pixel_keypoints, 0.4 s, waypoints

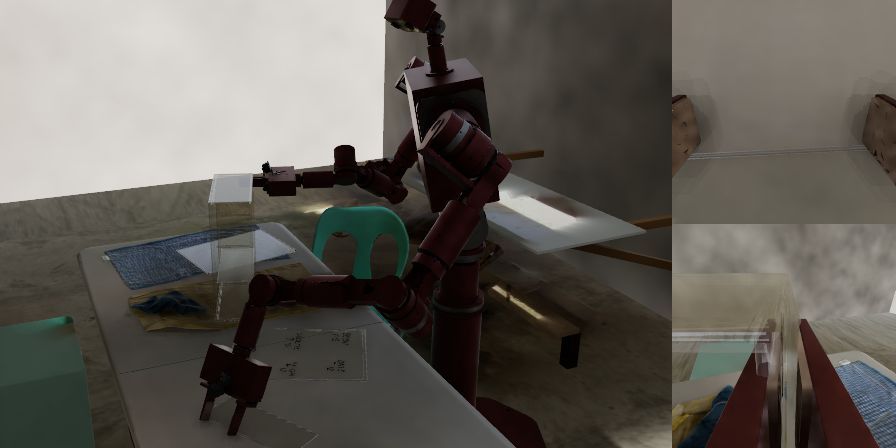R -253 -114 2200, -100 4 -8, -8 -34 94, 3. L -236 400 1629, -30 95 -4, -77 -22 60, 73. Base. Head 22 60. Camera 951, 0 -94 -34

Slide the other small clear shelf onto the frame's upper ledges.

R452436500408439502408437498 L413704508379771515407802507 B500500500 E500500
